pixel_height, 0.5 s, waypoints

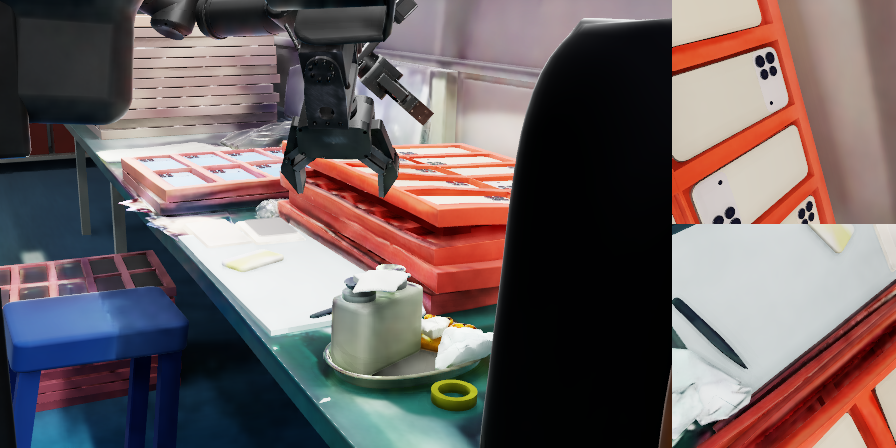R 9 214 940, 7 84 54, 99 1 -14, 89. L 148 183 1353, 76 65 3, 4 0 -100, 89. Camera 403, 0 26 96, 100 -1 0

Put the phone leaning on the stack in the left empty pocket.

done
